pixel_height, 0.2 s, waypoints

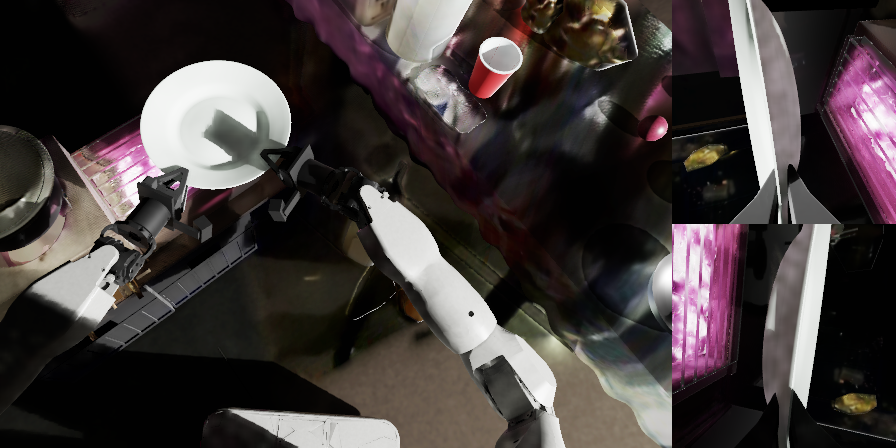R -60 848 443, -82 25 51, -24 -97 9, 5. L -214 847 394, 37 28 89, -15 96 -23, 5. Base. Camera 1212, 8 94 34, 100 -8 0

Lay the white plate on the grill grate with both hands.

R256150333500491500495 L176175333500491500495 B500500500
